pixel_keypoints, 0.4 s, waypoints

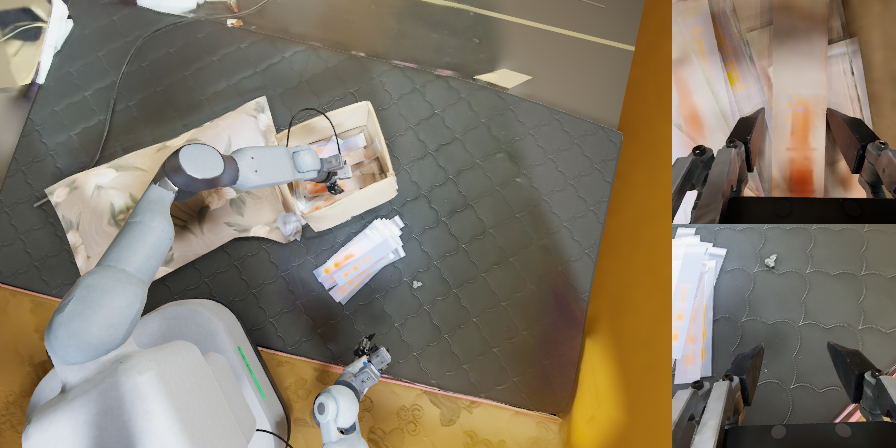R 132 353 1126, 44 -23 87, 64 76 -13, 58. L 20 -142 1331, 38 9 92, 17 97 -17, 54. Camera 1321, 0 -16 -99

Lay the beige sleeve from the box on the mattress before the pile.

R529710499534659500554694499 L491430501506454502504428501
